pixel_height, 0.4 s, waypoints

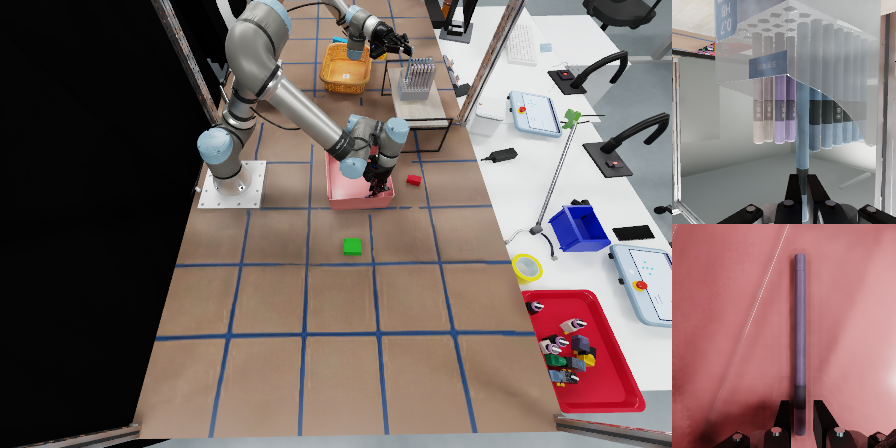R 145 950 685, -14 99 -7, -42 0 91, 17. L 289 666 1159, 70 9 -71, 71 0 71, 7. Camera 979, -1 87 49, 100 1 0

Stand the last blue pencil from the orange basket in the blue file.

R373192024500500500499 L409053308500500500493
